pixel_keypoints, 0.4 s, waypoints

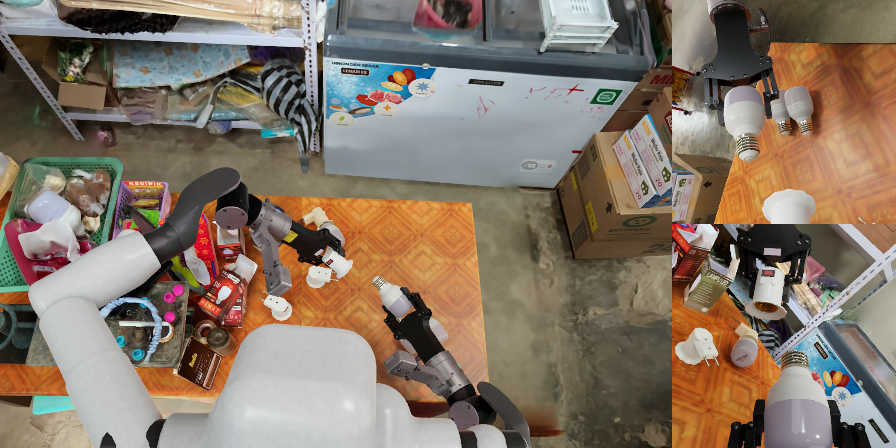R 127 161 1096, -48 -72 50, 61 -68 -41, 50. L -7 67 1122, 71 42 56, -69 57 45, 33. Camera 1240, 0 -43 -90

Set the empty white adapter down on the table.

R580729506548663513559652537 L461562496482588519490583535
